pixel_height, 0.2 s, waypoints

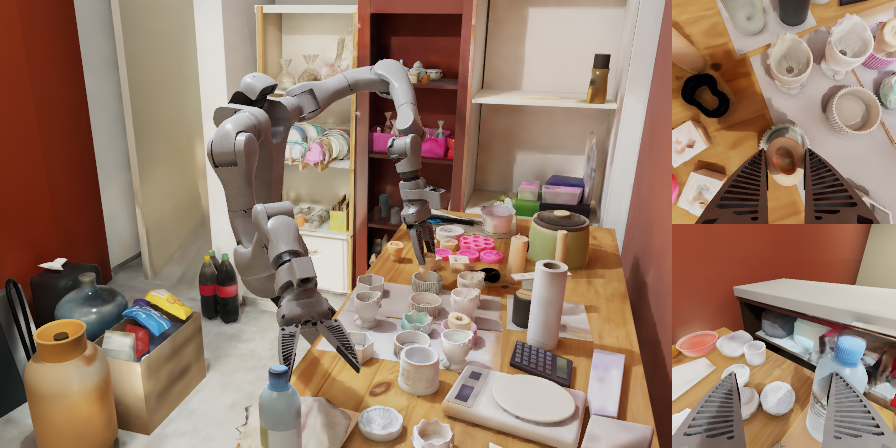R -23 618 922, 28 44 -85, -95 0 -31, 119. L 271 716 1674, 21 97 -16, -61 0 -79, 50. Base. Camera 821, 0 34 94, 100 0 0

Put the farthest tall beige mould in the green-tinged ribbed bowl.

R323373202 L427266078500500501490 B500500500
